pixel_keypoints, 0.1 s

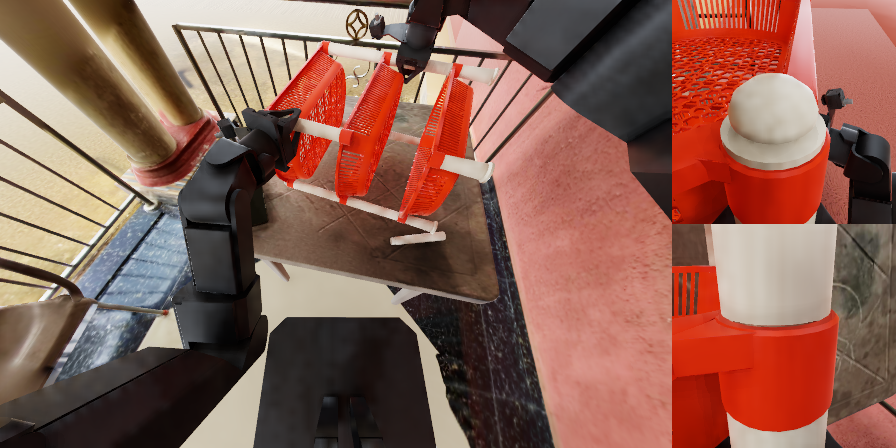R 177 -371 502, 6 14 99, 34 -93 11, 21. L -77 -202 389, 49 -74 46, 1 -53 -85, 23. Base. Camera 511, -1 -50 -87

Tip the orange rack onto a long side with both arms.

R589196499569283502572273497 L418398500460336526461351475 B508502504
